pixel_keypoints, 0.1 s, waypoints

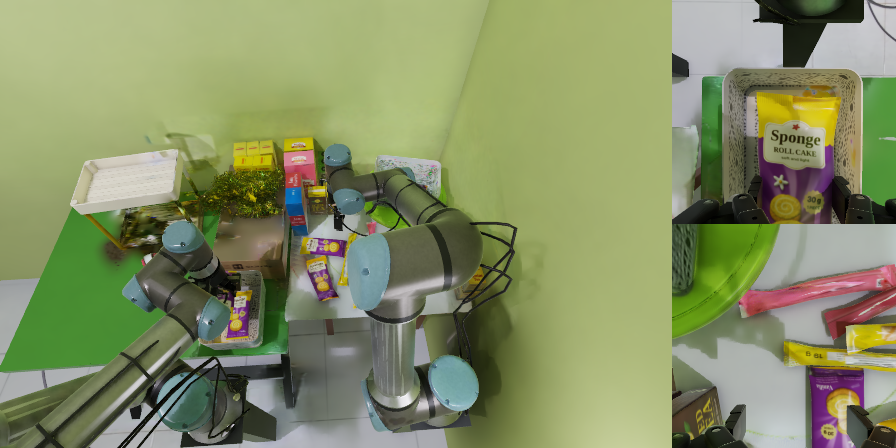R 17 -15 1208, 4 56 83, -11 82 -56, 81. L -322 198 1002, 2 56 83, -100 6 -2, 57. Camera 1098, -2 -56 -83

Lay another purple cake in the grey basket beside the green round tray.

R493490499497500501493541497 L375576500375604500402602500
